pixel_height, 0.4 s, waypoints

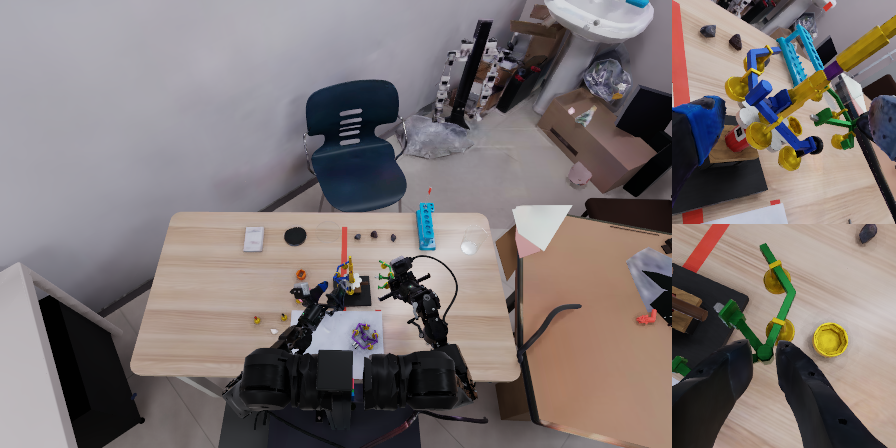R 155 1106 496, -30 67 68, 90 -3 43, 9. L -22 1089 468, 50 10 86, 64 -71 -29, 79. Camera 1249, -1 85 53, 100 2 0

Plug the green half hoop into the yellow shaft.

R382275156501482499491 L335283161500500500501
